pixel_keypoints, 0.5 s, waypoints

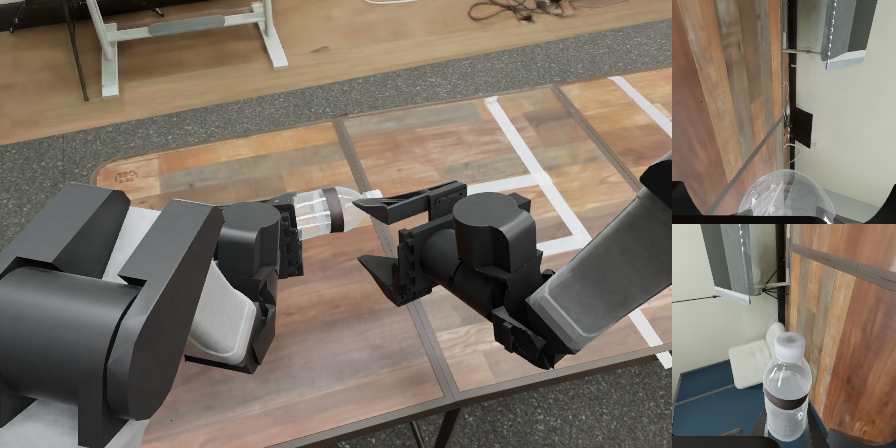R 33 11 689, -48 -38 79, 10 87 48, 74. L -54 -10 754, -5 -46 89, -8 -88 -46, 50. Camera 716, 0 -66 -76

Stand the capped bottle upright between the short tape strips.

R538525618485425607491516596 L457557499457456502461510493
